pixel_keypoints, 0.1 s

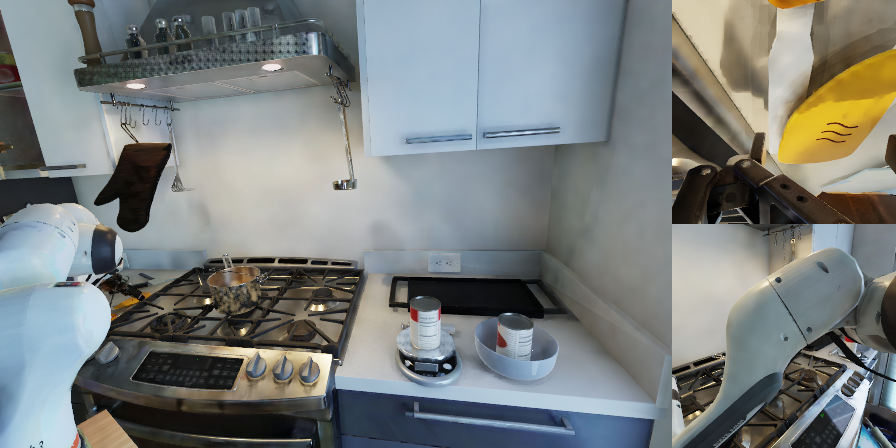R -768 279 1256, 25 61 75, -90 -14 41, 87. Camera 566, -7 -96 -25

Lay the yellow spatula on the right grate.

R280588507314615505293605508
